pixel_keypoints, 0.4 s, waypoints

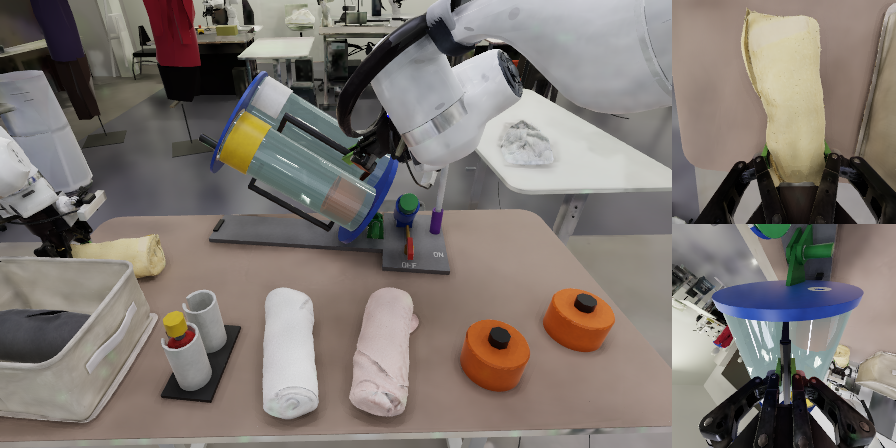R 32 -140 766, -58 18 80, -35 83 -44, 15. L -554 88 833, 27 77 58, 12 56 -82, 70. Camera 568, -2 -82 -57

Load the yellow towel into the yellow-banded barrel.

R556366500517393496514404504 L211485486244561507254538469
